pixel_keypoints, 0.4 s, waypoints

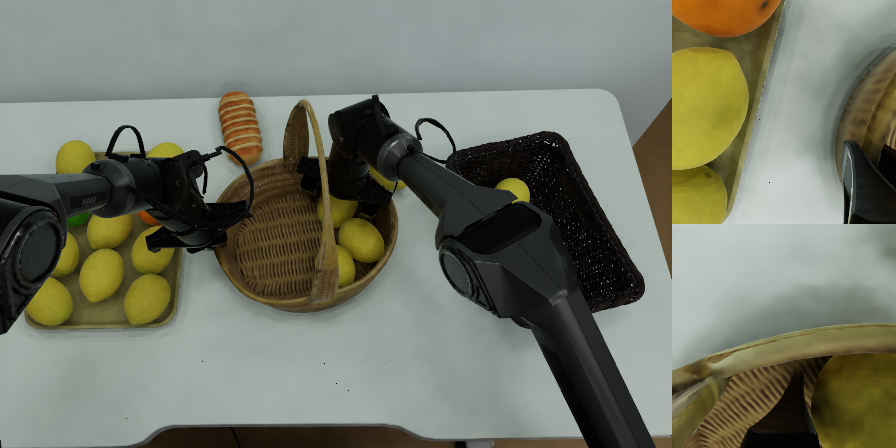R 4 -33 939, -12 42 90, 92 39 -5, 70. L -175 23 871, 14 29 95, 94 -35 -3, 7. Camera 849, 2 -47 -88

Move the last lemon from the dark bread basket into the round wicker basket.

R542389418489429421547471432 L348487501386521501372529500
